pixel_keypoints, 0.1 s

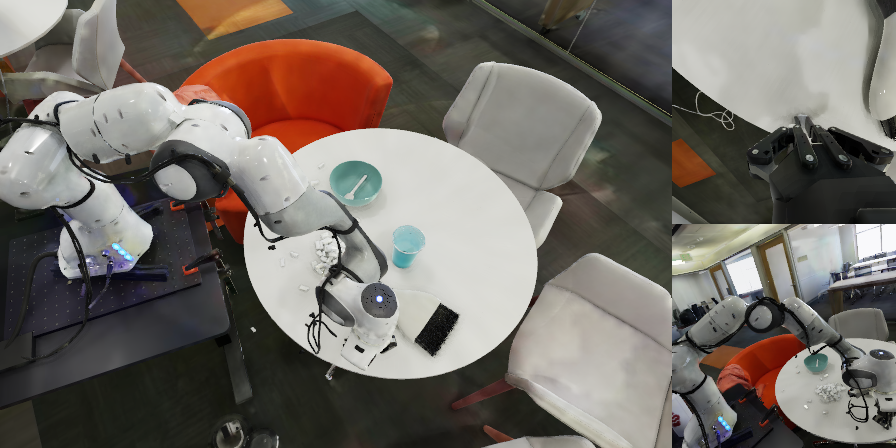R 82 337 1040, -1 56 83, 98 -14 11, 15. Camera 1062, 2 -56 -83

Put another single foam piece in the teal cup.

R535666492527690493535689492
